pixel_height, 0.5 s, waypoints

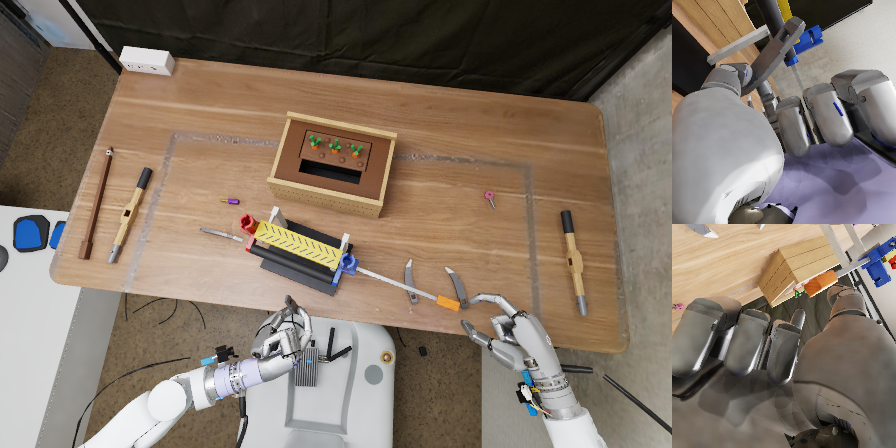R 263 702 12, -78 50 37, -43 0 -90, 34, tips -64 -138 231, -60 -181 231, -30 -142 132, -10 -145 128, 10 -152 121. L -85 760 23, 23 5 97, 93 -32 -20, 6, tips -49 165 210, -50 180 213, -24 158 120, -4 160 116, 15 166 107. Camera 882, 0 96 27, 100 0 0

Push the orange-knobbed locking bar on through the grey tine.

R470313180500500500503i500500500r500500500l500500500 L315303083526528522494r500500500
